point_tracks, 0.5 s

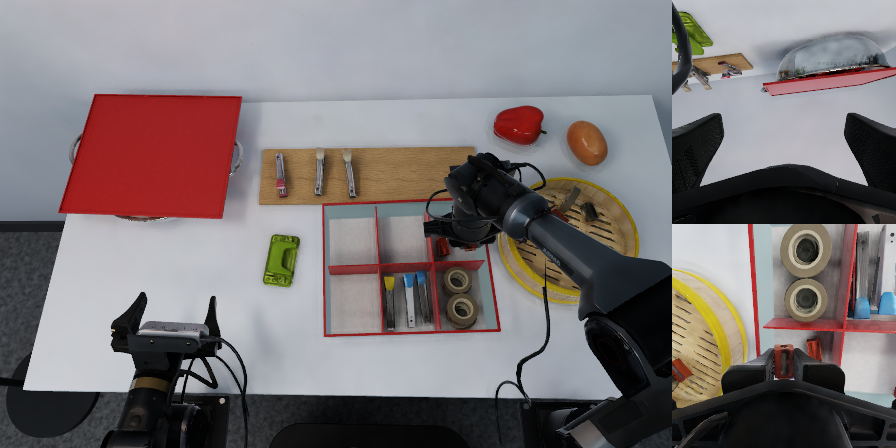R 225 27 808, 22 37 90, -98 10 19, 18. L -243 122 733, 1 -71 70, -100 -6 -5, 100. Camera 854, -5 -38 -92
0: (472.3, 212.4, 0.700)
1: (481.1, 239.3, 0.804)
2: (457.8, 241.3, 0.812)
10: (155.9, 377.3, 0.649)
11: (137.7, 301.7, 0.730)
12: (216.9, 305.9, 0.735)

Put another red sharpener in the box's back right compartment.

0: (465.4, 230.5, 0.759)
1: (469.4, 254.0, 0.865)
2: (458.0, 254.9, 0.869)
10: (156.1, 377.3, 0.648)
11: (137.8, 301.6, 0.730)
12: (217.1, 305.8, 0.735)
